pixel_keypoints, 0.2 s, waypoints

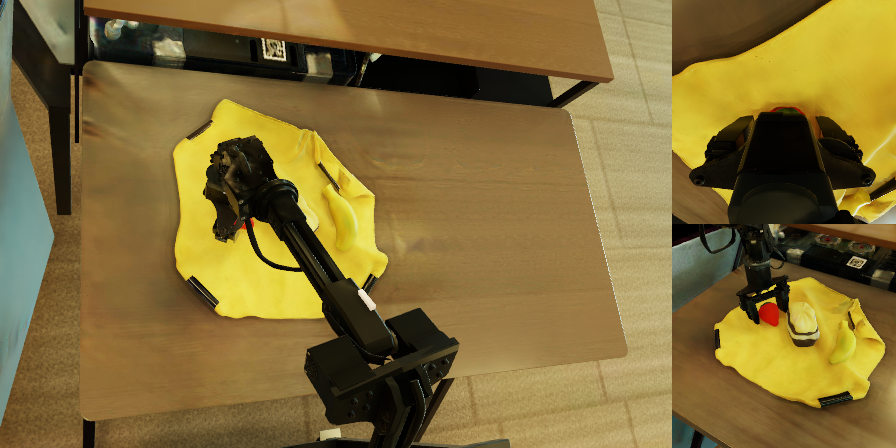R -128 -13 744, -23 36 90, 29 -86 42, 50. Camera 721, 39 -29 -88

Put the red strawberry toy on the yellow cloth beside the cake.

R413402454393510459414431463
